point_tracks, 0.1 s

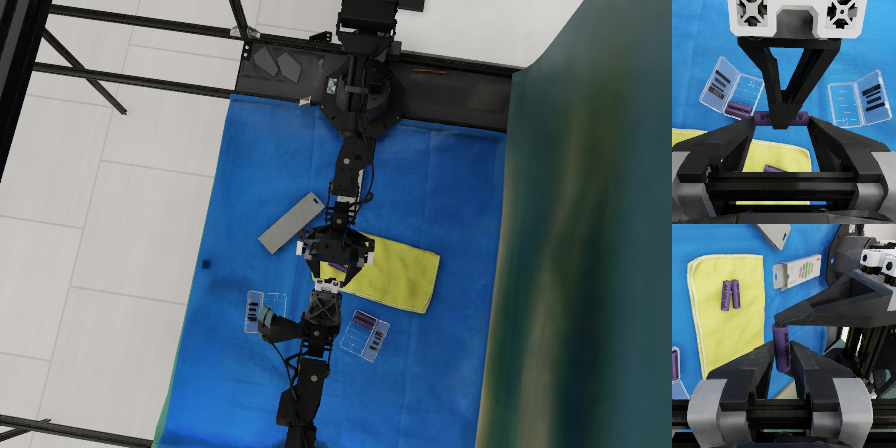R -13 127 1105, 12 -62 77, 9 -77 -63, 12. L -8 112 1108, -12 86 50, -99 -14 2, 48. Camera 1302, 0 -18 -98
0: (321.6, 331.5, 1.012)
1: (329.3, 291.5, 1.115)
2: (330.5, 280.5, 1.095)
10: (339.2, 228.5, 1.048)
11: (315.8, 276.1, 1.108)
12: (348.6, 281.0, 1.107)

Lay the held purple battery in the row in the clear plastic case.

0: (321.7, 331.5, 1.013)
1: (329.4, 290.5, 1.114)
2: (330.5, 281.6, 1.097)
10: (339.2, 228.5, 1.048)
11: (311.3, 275.5, 1.109)
12: (353.1, 281.6, 1.107)
